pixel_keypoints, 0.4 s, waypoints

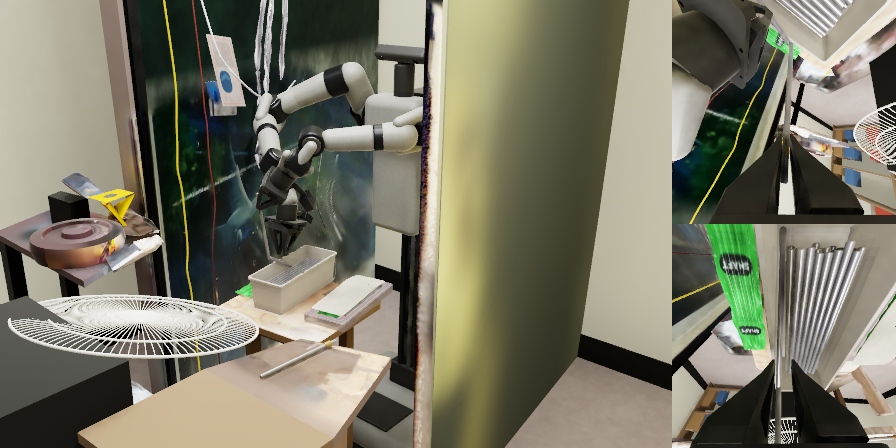R -148 75 1930, -12 98 17, 85 18 -49, 19. L -196 -49 1807, -58 62 53, -12 57 -81, 8. Camera 853, 0 -94 -34

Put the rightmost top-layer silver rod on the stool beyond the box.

R452477503438537501452542498 L451427503426476506427469502
